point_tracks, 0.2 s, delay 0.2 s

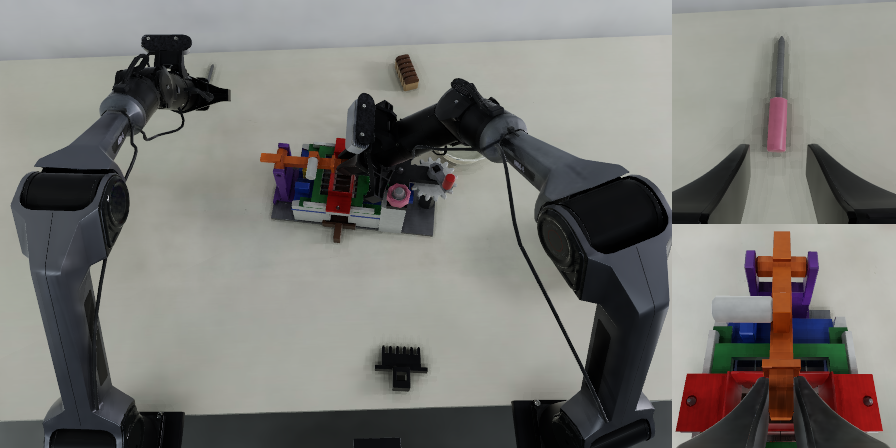R 17 -97 820, -69 20 70, 13 -91 38, 14. L -259 -238 952, 5 -19 98, 100 5 -4, 33. Camera 830, -2 -40 -92
0: (405.8, 139.0, 0.736)
1: (345.3, 172.1, 0.814)
2: (347.9, 153.5, 0.827)
10: (171.1, 91.0, 0.835)
11: (209.0, 95.3, 0.951)
12: (180.8, 94.2, 0.954)

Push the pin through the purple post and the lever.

0: (405.9, 138.9, 0.736)
1: (345.9, 168.3, 0.816)
2: (347.4, 157.3, 0.824)
10: (173.6, 90.7, 0.856)
11: (211.7, 96.0, 0.972)
12: (184.9, 94.1, 0.975)
